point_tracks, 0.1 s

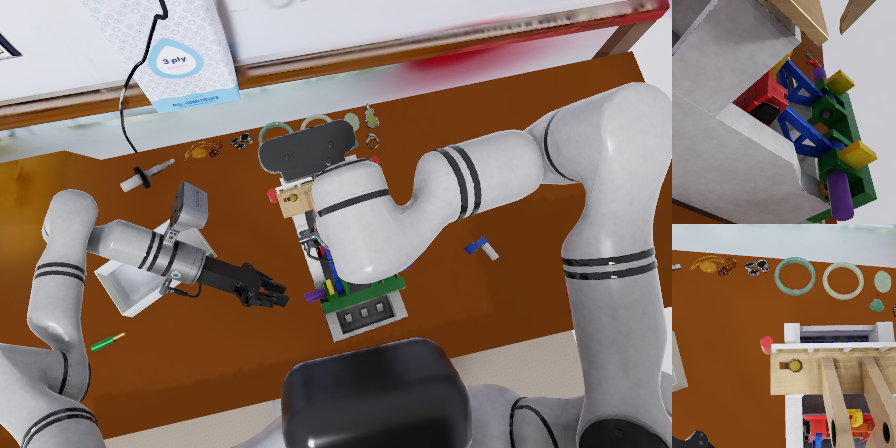R -5 12 719, -7 6 100, 95 -31 8, 18. L -95 113 843, 83 35 42, 23 47 -85, 24. Camera 975, 0 -25 -97
0: (338.5, 227.8, 0.599)
1: (319.1, 236.9, 0.717)
2: (345.3, 228.2, 0.720)
10: (207.4, 270.3, 0.792)
11: (279.2, 302.1, 0.824)
12: (275.5, 286.0, 0.862)

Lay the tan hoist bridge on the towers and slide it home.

0: (338.4, 229.9, 0.604)
1: (325.4, 236.5, 0.723)
2: (339.1, 231.9, 0.724)
10: (207.5, 270.3, 0.792)
11: (279.3, 302.1, 0.824)
12: (275.5, 286.0, 0.862)
